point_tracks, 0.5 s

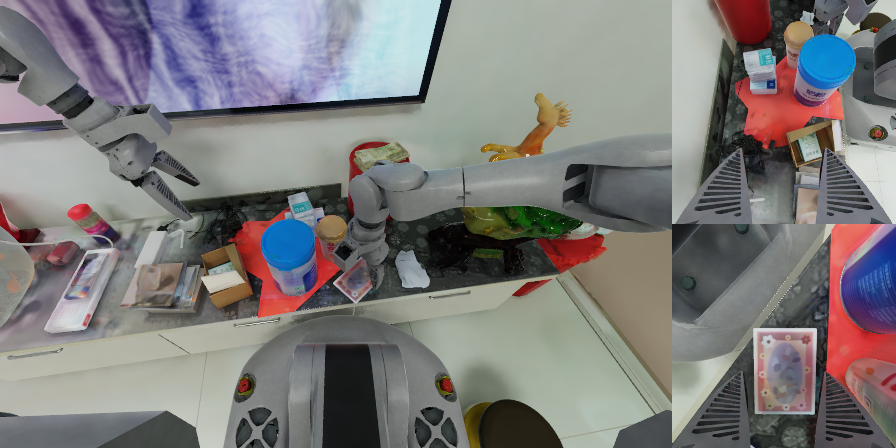R 70 141 759, 0 63 78, -72 -54 44, 98. L -337 -59 626, 33 55 77, 17 77 -62, 101. Base. Head 0 51. Camera 705, 0 -63 -78
0: (364.6, 250.6, 0.666)
1: (377.5, 288.0, 0.733)
2: (345.6, 261.6, 0.785)
10: (144.3, 160.6, 0.534)
11: (185.3, 218.1, 0.588)
12: (193.9, 180.8, 0.663)
base: (0.000, 0.000, 0.000)
head: (0.000, 0.898)

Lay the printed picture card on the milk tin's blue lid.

0: (364.2, 252.0, 0.669)
1: (377.3, 289.6, 0.735)
2: (345.0, 262.8, 0.788)
10: (144.3, 160.6, 0.533)
11: (185.4, 218.3, 0.588)
12: (194.0, 180.7, 0.663)
head: (0.000, 0.896)
